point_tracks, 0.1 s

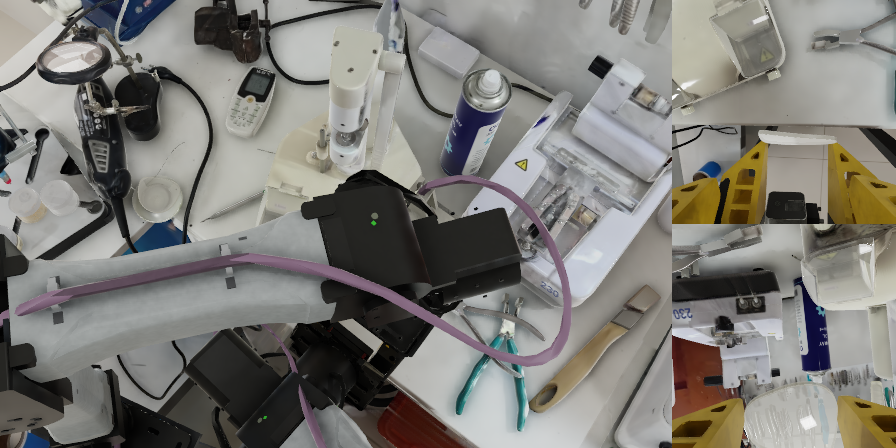R 43 95 701, 54 -51 67, -78 -60 17, 46. L 41 69 653, 5 15 99, 80 59 -13, 66. Camera 831, 0 -38 -92
0: (312.8, 388.7, 0.621)
1: (400.4, 331.9, 0.696)
2: (351.4, 293.2, 0.707)
10: (378.6, 286.7, 0.535)
11: (412.0, 319.3, 0.648)
12: (342.6, 267.6, 0.659)

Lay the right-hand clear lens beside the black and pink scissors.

0: (312.7, 388.7, 0.621)
1: (399.0, 330.8, 0.696)
2: (352.6, 294.2, 0.706)
10: (386.4, 287.7, 0.529)
11: (423.3, 320.9, 0.640)
12: (353.8, 266.2, 0.654)
